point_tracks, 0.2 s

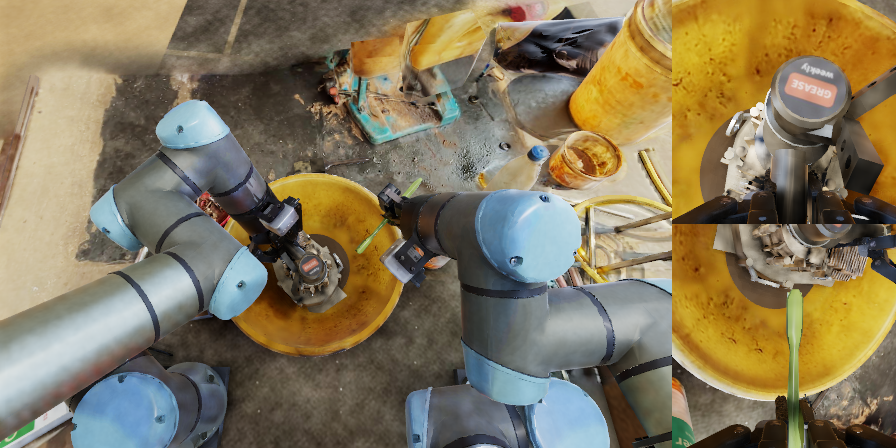R 97 -14 579, -22 -8 97, -70 -68 -22, 10. L -85 54 650, 33 58 75, -58 75 -32, 21. Camera 747, 0 -39 -92
0: (426.2, 221.3, 0.462)
1: (398.4, 221.9, 0.582)
2: (386.8, 209.8, 0.575)
10: (261.6, 215.0, 0.560)
11: (285.3, 260.5, 0.644)
12: (298.7, 243.9, 0.657)

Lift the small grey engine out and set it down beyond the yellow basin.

0: (448.7, 218.7, 0.462)
1: (414.4, 217.8, 0.580)
2: (406.8, 209.7, 0.576)
10: (261.6, 214.9, 0.561)
11: (288.8, 256.1, 0.647)
12: (295.3, 248.1, 0.654)
